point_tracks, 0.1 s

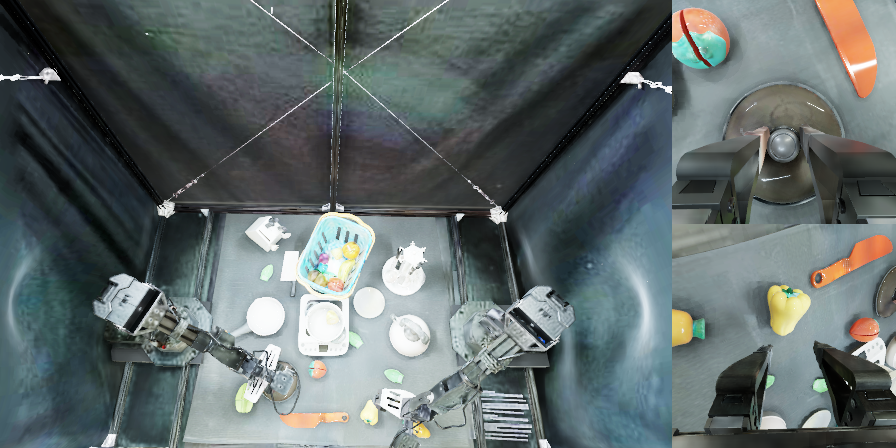R 127 493 1075, -50 40 77, -84 -44 -32, 41. L -164 458 1135, 42 56 72, -40 82 -41, 24. Camera 1255, 2 -43 -90
0: (410.3, 400.8, 0.982)
1: (391.0, 406.1, 1.084)
2: (373.2, 399.7, 1.065)
10: (256.6, 369.4, 1.049)
11: (276.3, 388.9, 1.126)
12: (283.2, 373.9, 1.144)

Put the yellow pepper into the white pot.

0: (410.4, 401.2, 0.983)
1: (391.1, 406.5, 1.085)
2: (373.7, 400.2, 1.066)
10: (256.6, 369.5, 1.049)
11: (277.0, 387.3, 1.128)
12: (282.4, 375.7, 1.142)
